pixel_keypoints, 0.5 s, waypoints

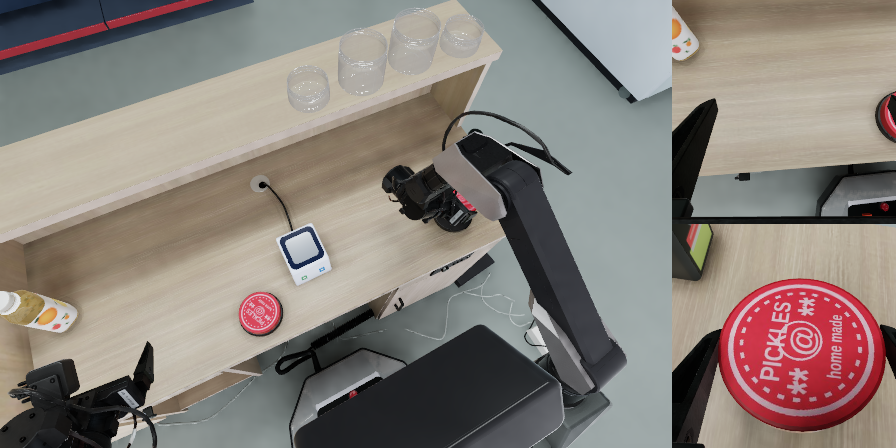R 301 -63 876, 71 -15 68, 54 74 -40, 92. L -345 213 548, -29 -45 84, 93 -34 14, 106. Camera 846, 0 -41 -91

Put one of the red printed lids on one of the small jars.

R632385376613371406641396449 L251821500317684501230734499
